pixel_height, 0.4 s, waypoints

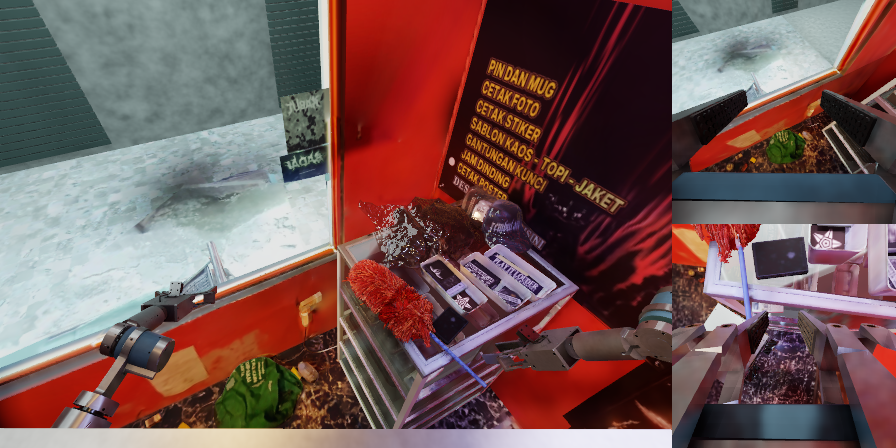R 375 756 327, -22 91 35, 84 -1 55, 40. L -403 784 530, -2 66 75, 100 2 0, 92. Base. Camera 1039, 0 70 71, 100 1 0

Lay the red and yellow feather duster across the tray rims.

R473349296477490484502 L199289254500500500500 B500500502
